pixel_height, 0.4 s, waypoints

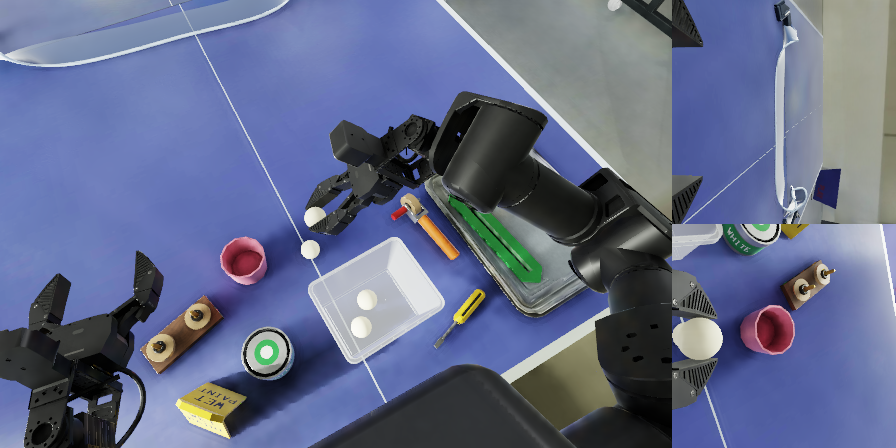R -36 606 305, -65 74 -14, -18 2 98, 39. L -347 524 195, -28 28 92, 95 -3 30, 108. Camera 756, 0 90 43, 100 0 0

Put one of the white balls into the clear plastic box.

R307262183507476478489
